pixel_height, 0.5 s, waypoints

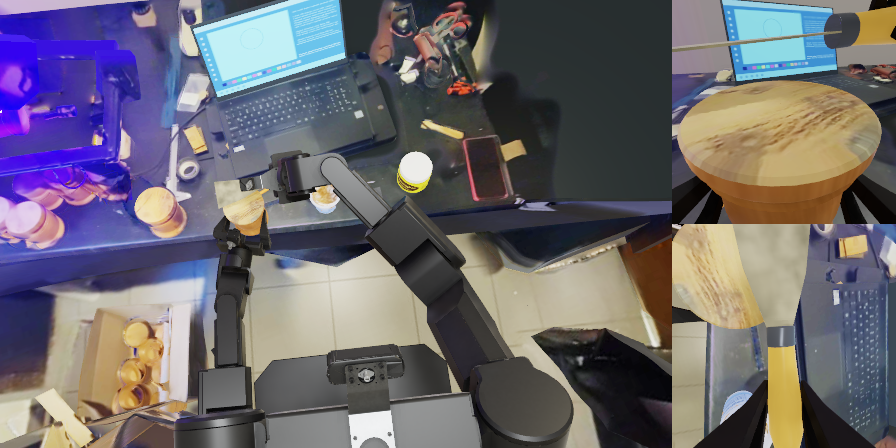R -137 1097 440, -37 88 29, -17 -37 91, 24. L -222 1195 396, 11 4 99, 99 1 -11, 77. Camera 1252, -1 96 30, 100 1 0

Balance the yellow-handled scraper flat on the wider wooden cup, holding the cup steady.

R267190152500499501493 L248214055499501500493
